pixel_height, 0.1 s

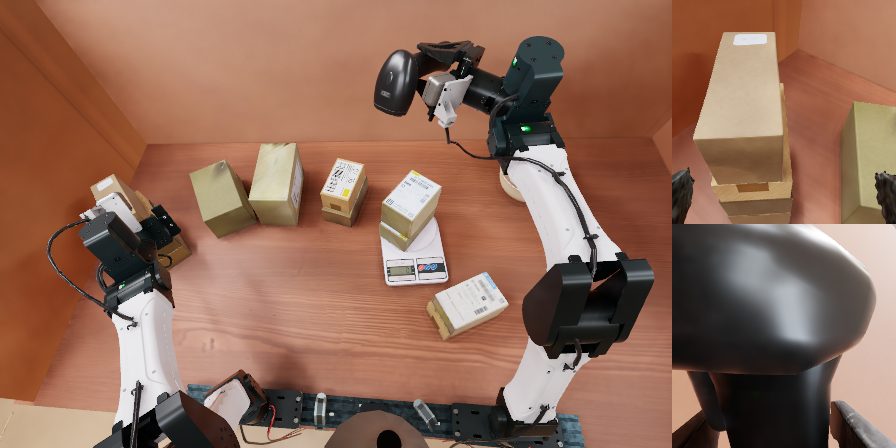R 108 386 530, -80 -7 59, 22 -96 19, 55. L -463 563 348, -52 40 76, 83 0 56, 91. Camera 822, -8 86 50, 100 9 0

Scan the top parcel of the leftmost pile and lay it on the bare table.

R419065437500500500461 L126221273502498502500
